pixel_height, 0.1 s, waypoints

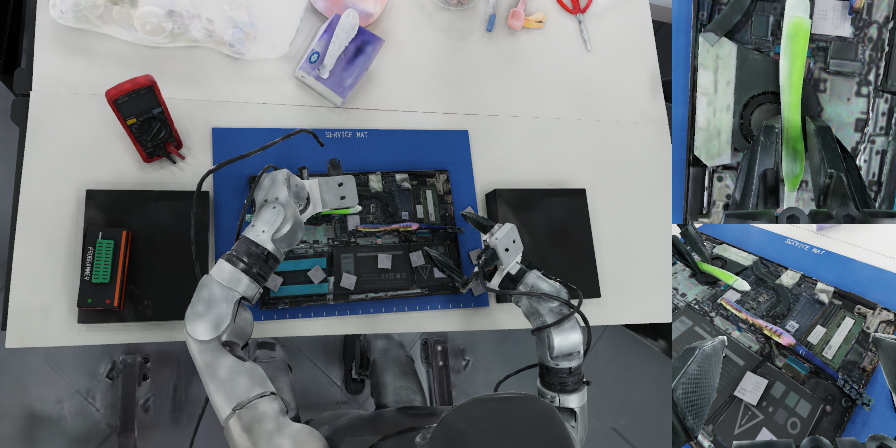R 334 767 154, -63 45 63, 73 8 68, 86. L 125 823 193, 42 91 7, 17 0 -98, 14. Camera 858, 19 96 20, 98 -19 0

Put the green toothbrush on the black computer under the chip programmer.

L315209055500499500486
